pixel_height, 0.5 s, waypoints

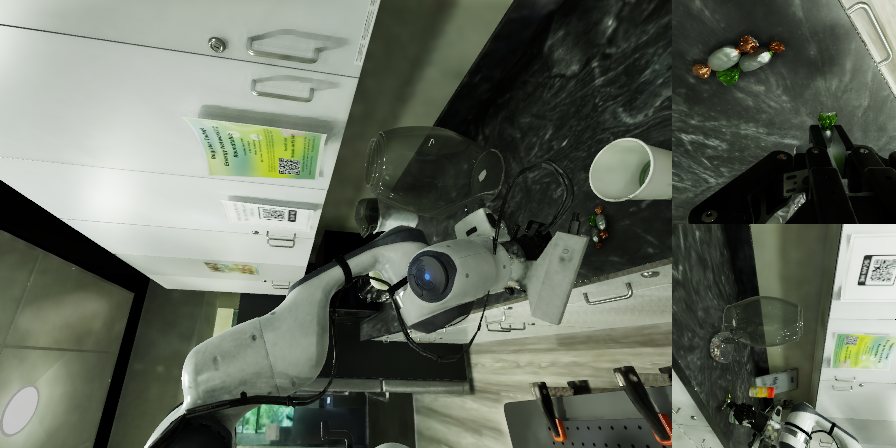R -482 488 284, -32 89 33, -74 -1 -68, 13. Camera 552, -83 13 53, 16 99 0

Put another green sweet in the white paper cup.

R566196157466562484487
